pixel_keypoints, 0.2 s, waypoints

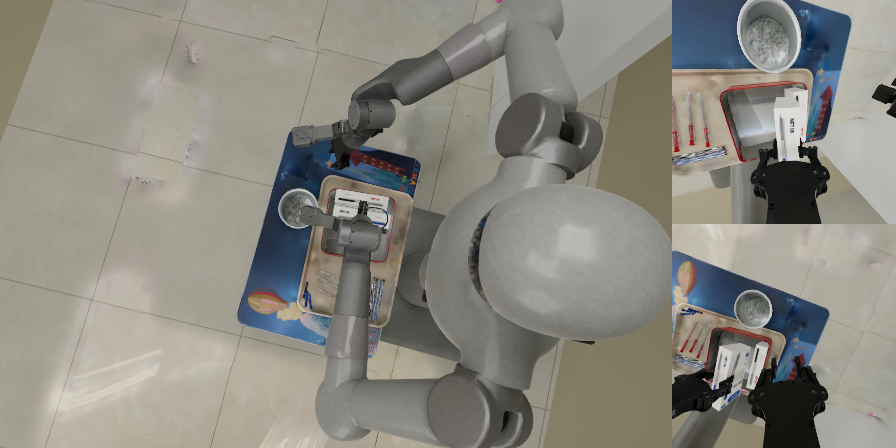R -3 -172 1185, -31 21 93, -15 -97 17, 34. L 66 -18 1218, 5 -17 98, 16 -97 -17, 34. Camera 1348, 1 -13 -99

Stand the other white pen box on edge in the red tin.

R514375500500414500497388499 L525501500524484502524496498
